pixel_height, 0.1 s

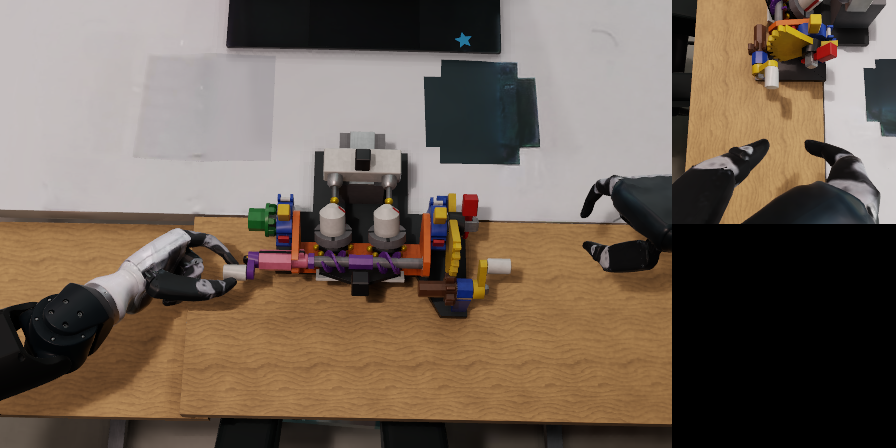R 269 940 340, -49 87 1, 2 -1 100, 29, tips 10 92 162, 11 144 178, -5 100 117, -19 108 113, -38 117 111. L -119 1028 321, 96 25 -12, 2 35 94, 16, tips 11 106 157, 12 150 160, 26 112 111, 34 109 111, 57 108 108. Camera 1117, 0 94 35, 100 0 0

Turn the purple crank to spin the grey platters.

R588231178500500500506t500501500i500500500m500500500 L231274085500499501484t500500500i500500500m500500500
